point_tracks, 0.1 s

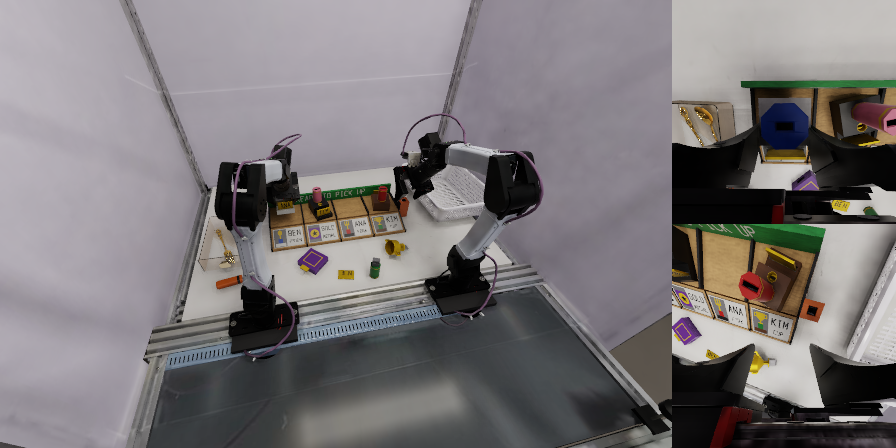R 262 -105 1015, -39 32 86, 88 -15 46, 89. L -197 -92 1043, -14 15 98, 98 -13 16, 66. Camera 756, 0 -74 -68
0: (428.5, 181.2, 0.912)
1: (395.0, 197.4, 0.990)
2: (417.3, 194.5, 1.040)
10: (282.8, 191.8, 0.925)
11: (295.8, 198.7, 1.049)
12: (273.2, 201.2, 1.036)

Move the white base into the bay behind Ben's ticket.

0: (428.5, 181.1, 0.912)
1: (395.0, 197.4, 0.990)
2: (417.3, 194.5, 1.040)
10: (281.3, 194.4, 0.936)
11: (289.3, 198.0, 1.058)
12: (277.7, 199.4, 1.052)
